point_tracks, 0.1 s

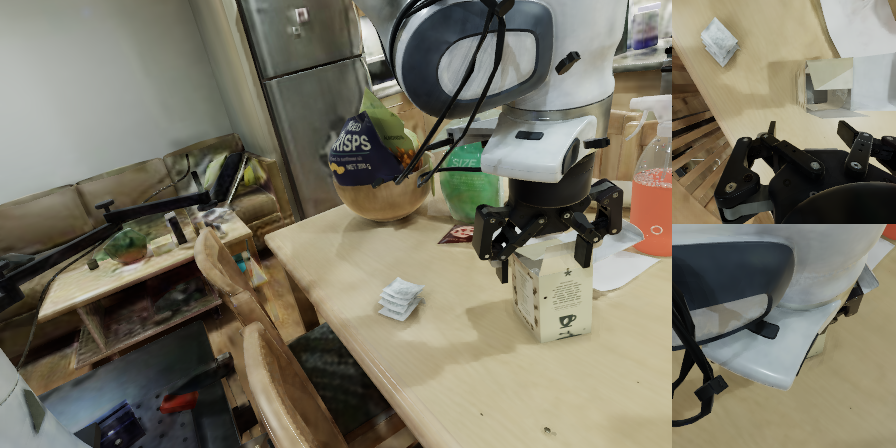R 246 57 466, 23 81 54, 97 -21 -10, 88. Camera 416, -23 -89 -39
0: (546.8, 185.0, 0.401)
1: (495.4, 280.6, 0.471)
2: (587.7, 262.3, 0.460)

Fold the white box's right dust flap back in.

0: (541.4, 181.5, 0.397)
1: (490.7, 279.6, 0.465)
2: (584.3, 261.7, 0.454)
